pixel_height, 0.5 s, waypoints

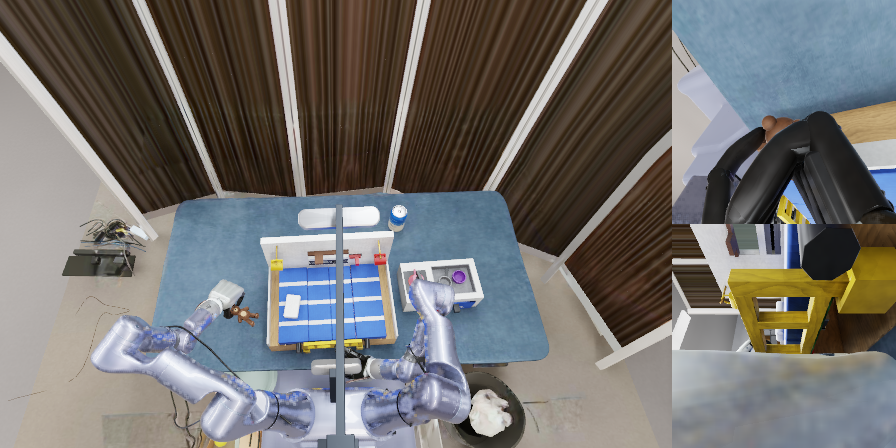R 6 1290 289, -71 0 70, 0 100 0, 60, tips -22 85 133, -33 133 147, -31 77 88, -46 80 76, -61 81 63. L -333 1253 408, 24 92 -30, 37 19 91, 30, tips 19 92 116, 42 119 139, 32 81 73, 48 82 65, 64 82 55. Camera 1389, 0 86 51, 100 0 0

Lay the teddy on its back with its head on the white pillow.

R341353100500500500508t500501499i500499500m500500500l500500500 L250306170496486498470i500500500m500500500
